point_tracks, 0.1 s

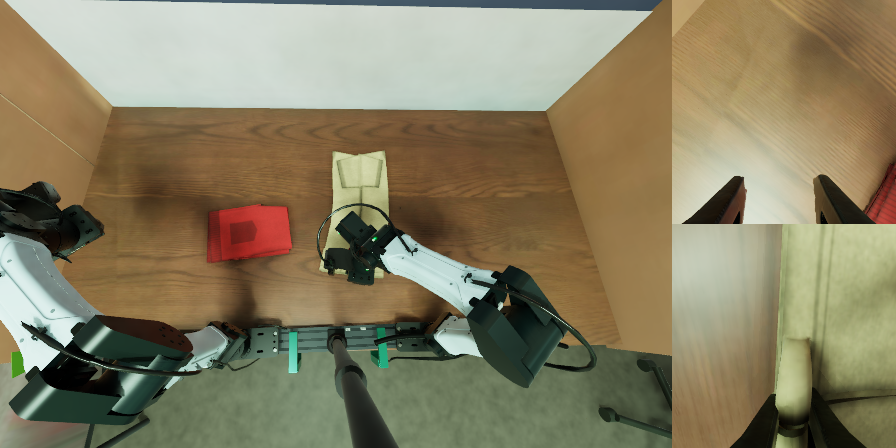R 47 130 740, -20 43 88, 12 -88 46, 12. L -520 9 561, -32 -9 94, 79 -57 21, 33. Camera 785, 4 -32 -95
0: (365.7, 257.0, 0.634)
1: (352.3, 276.5, 0.733)
2: (353.4, 265.4, 0.747)
10: (48.5, 236.1, 0.448)
11: (100.7, 221.3, 0.567)
12: (75.7, 235.9, 0.556)

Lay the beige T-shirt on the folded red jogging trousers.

0: (347.9, 243.4, 0.598)
1: (331.0, 263.0, 0.696)
2: (333.6, 256.4, 0.706)
10: (48.4, 236.2, 0.448)
11: (100.6, 221.3, 0.567)
12: (75.6, 235.9, 0.555)
